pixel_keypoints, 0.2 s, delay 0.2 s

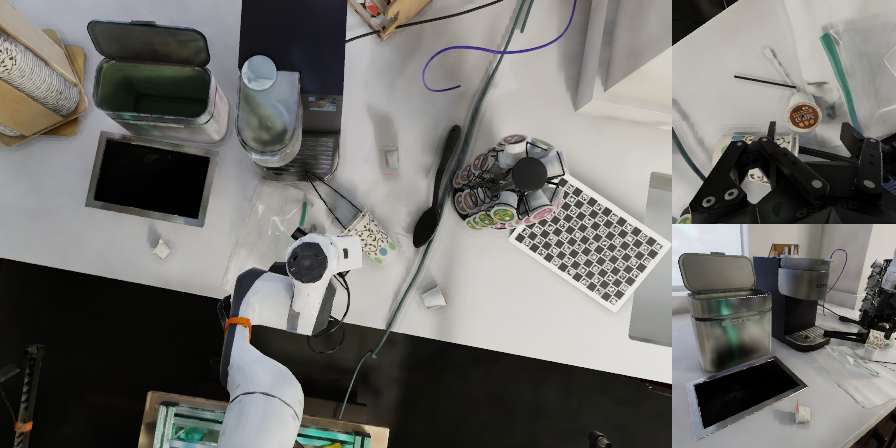R -25 57 1438, 8 -3 100, -77 -63 4, 75. Camera 1526, 1 -9 -100

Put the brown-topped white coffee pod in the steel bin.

R484544513506560512472517512
